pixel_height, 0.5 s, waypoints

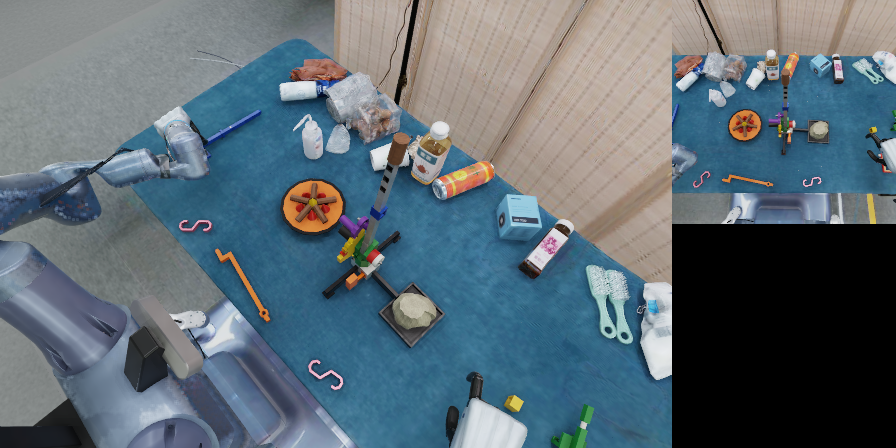R 203 680 41, -7 76 65, 38 -58 72, 51, tips -10 90 125, -22 133 145, -24 79 88, -41 80 80, -57 82 66. L -353 795 670, 41 86 29, -61 2 79, 30, tips 1 96 122, 19 122 149, 19 78 80, 37 82 73, 54 83 64. Camera 850, 0 89 46, 100 0 0

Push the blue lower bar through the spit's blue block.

R462397170500500500498t500500500i500500500r500500500l500500500 L204139028500492505497t500500499
